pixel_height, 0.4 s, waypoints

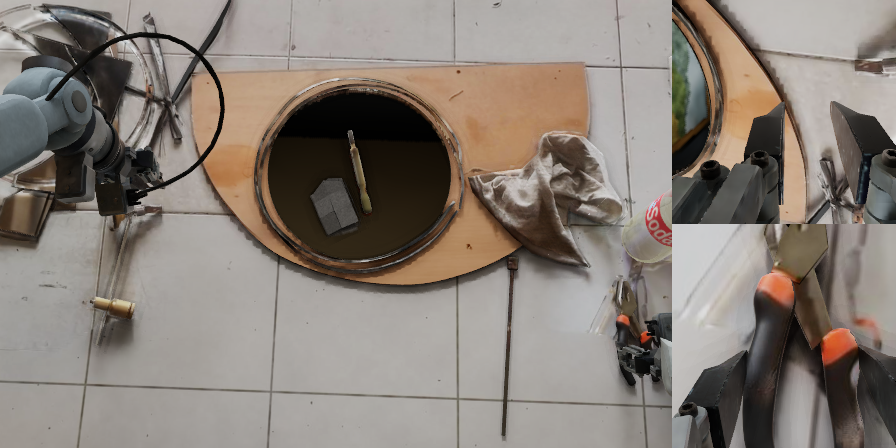R 497 1317 174, -5 92 40, 99 -1 13, 59. L -277 1145 388, 22 98 1, -97 22 -5, 24. Camera 1331, 0 96 28, 100 0 0

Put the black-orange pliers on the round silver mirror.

R636341019500500501460 L154186186500500500501
